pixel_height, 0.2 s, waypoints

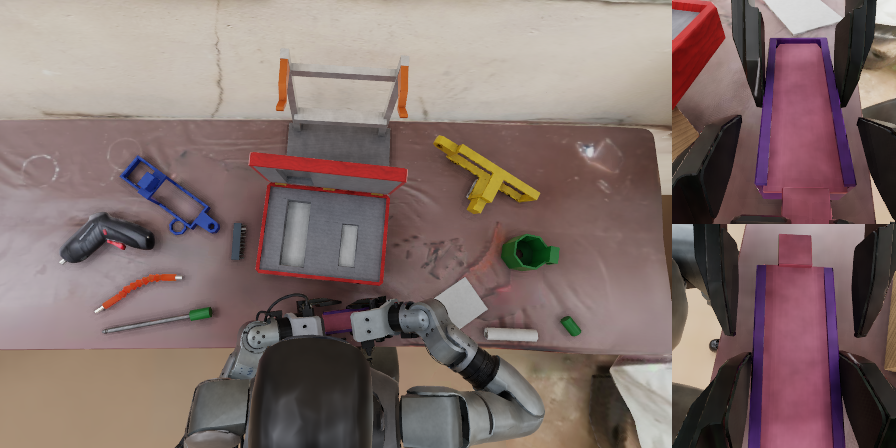R 51 800 -53, -70 71 -8, -13 -2 99, 44. L 22 800 -58, 91 41 11, 11 3 -99, 67. Camera 860, 2 98 17, 100 -2 0

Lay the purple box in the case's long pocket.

R353320060498500500456 L338322060500499499460
